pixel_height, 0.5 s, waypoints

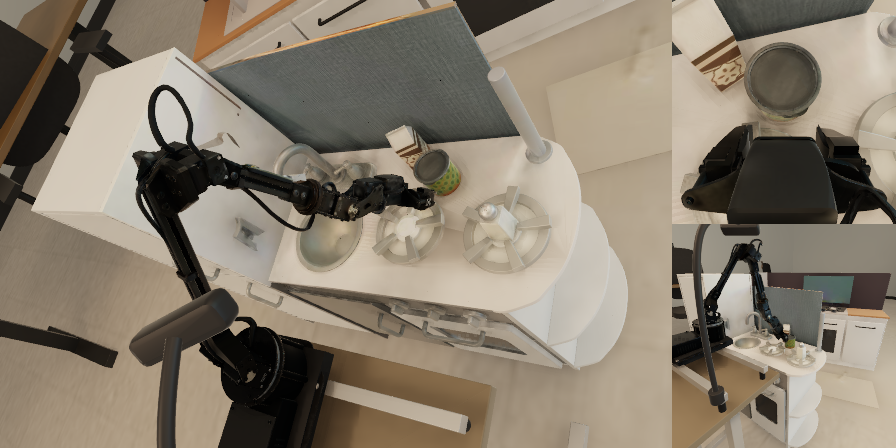R -290 638 432, 32 83 46, 84 -2 -55, 53. Camera 700, -51 72 48, 82 58 0

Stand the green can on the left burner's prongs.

R430182040501500499501
